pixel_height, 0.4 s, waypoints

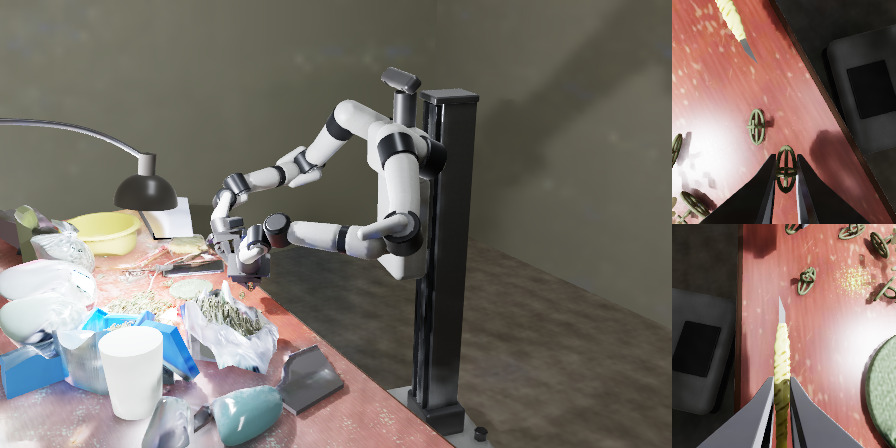R -272 777 1804, 33 76 -56, -86 1 -50, 10. L -215 778 1680, -4 85 52, 100 2 4, 13. Base. Camera 824, 0 34 94, 100 0 0

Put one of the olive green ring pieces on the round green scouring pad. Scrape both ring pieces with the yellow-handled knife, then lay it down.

R220251075490499493490 L245276064529477510487
